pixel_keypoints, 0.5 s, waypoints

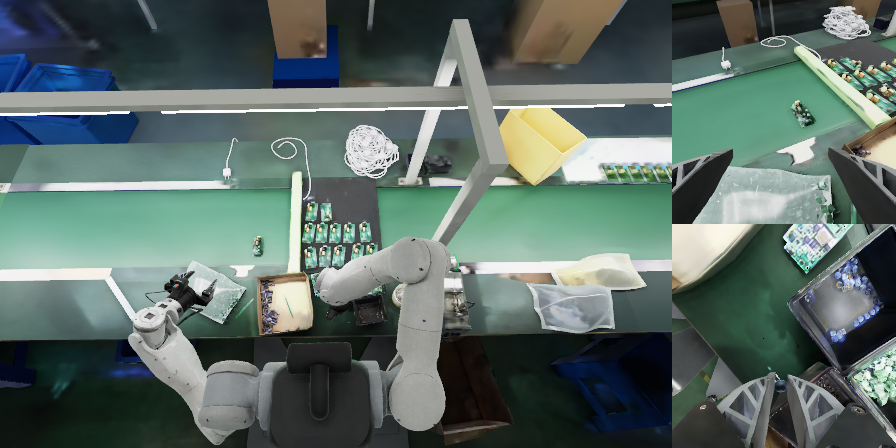R 28 298 1234, 10 47 88, 53 -77 35, 10. L -447 184 1174, 26 -42 87, 93 34 -12, 80. Camera 1336, -1 -45 -89

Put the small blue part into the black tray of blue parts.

R507588520505600526509596520
